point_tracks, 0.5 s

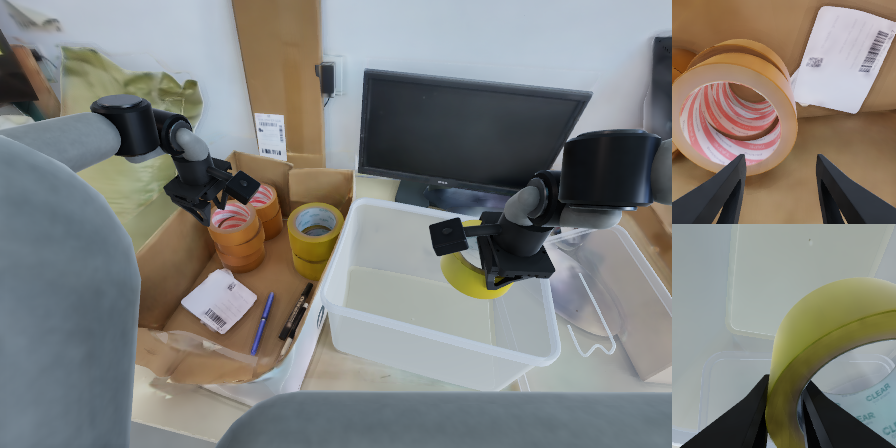R 234 82 497, 0 69 73, 5 -73 69, 19. L -233 -21 625, -1 69 73, -37 67 -64, 44. Base. Camera 620, 0 -70 -72
0: (525.4, 223.5, 0.410)
1: (495.7, 289.8, 0.484)
2: (488.7, 268.0, 0.511)
10: (192.9, 160.1, 0.538)
11: (201.7, 224.4, 0.604)
12: (222.5, 202.1, 0.645)
base: (0.000, 0.000, 0.000)

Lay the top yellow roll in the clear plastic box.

0: (499.0, 275.9, 0.492)
1: (477.0, 321.8, 0.571)
2: (474.1, 311.4, 0.585)
10: (198.6, 176.9, 0.565)
11: (206.4, 236.5, 0.632)
12: (226.2, 214.1, 0.673)
